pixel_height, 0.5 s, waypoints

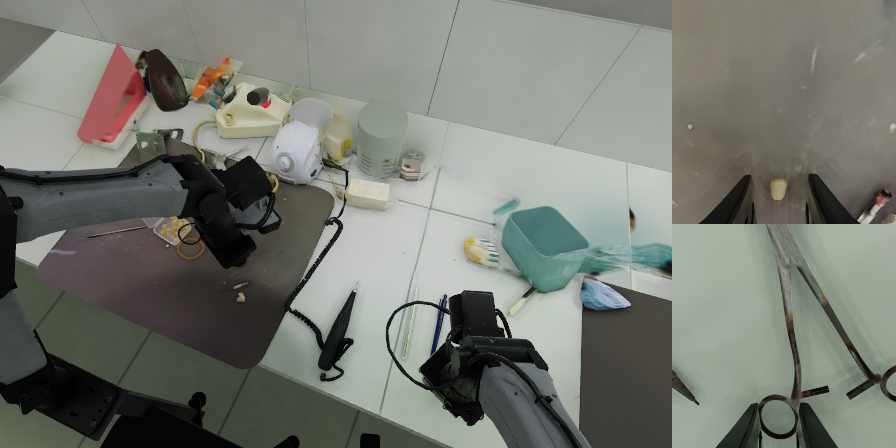R 178 706 78, -2 100 0, 66 1 -75, 20. L -191 697 314, 1 100 1, 63 0 -77, 27. Camera 720, 0 88 48, 100 0 0

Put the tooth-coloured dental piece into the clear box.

R444392011499500500496 L236258014498501502500
